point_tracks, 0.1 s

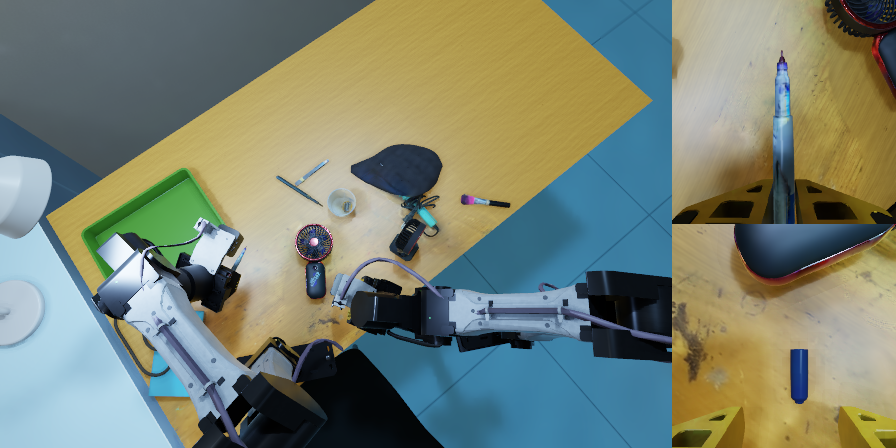R 43 158 821, -48 5 88, 34 -91 23, 40. L -197 93 735, 31 -1 95, 89 37 -28, 7. Camera 868, -1 -26 -97
0: (392.3, 309.7, 0.716)
1: (352.2, 315.8, 0.814)
2: (361.9, 287.5, 0.828)
10: (185.0, 285.4, 0.621)
11: (234.6, 278.1, 0.731)
12: (222.5, 272.1, 0.739)

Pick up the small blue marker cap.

0: (386.5, 307.8, 0.728)
1: (348.2, 313.5, 0.827)
2: (358.0, 286.0, 0.841)
10: (185.0, 285.4, 0.621)
11: (233.0, 277.3, 0.732)
12: (224.1, 272.9, 0.738)
